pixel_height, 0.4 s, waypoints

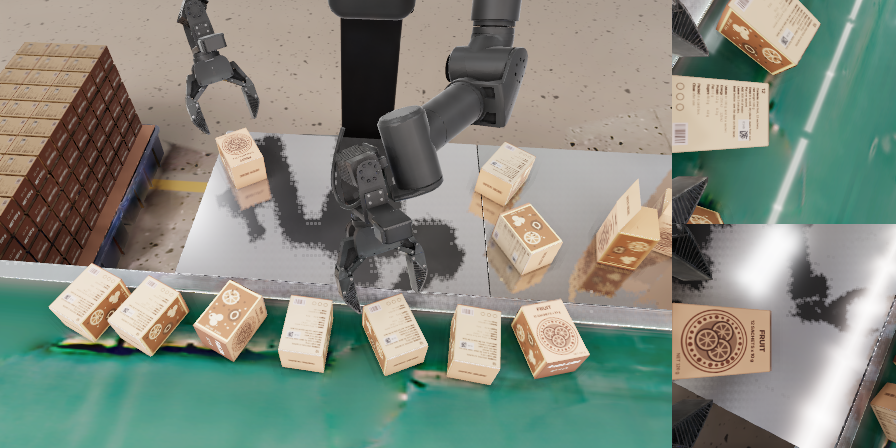R -241 766 833, 27 82 -51, -89 0 -46, 101. L 75 765 406, 20 82 -54, -94 0 -35, 100. Camera 859, -1 80 60, 100 2 0

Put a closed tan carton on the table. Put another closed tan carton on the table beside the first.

R237149055500501501493 L390325055500500500493
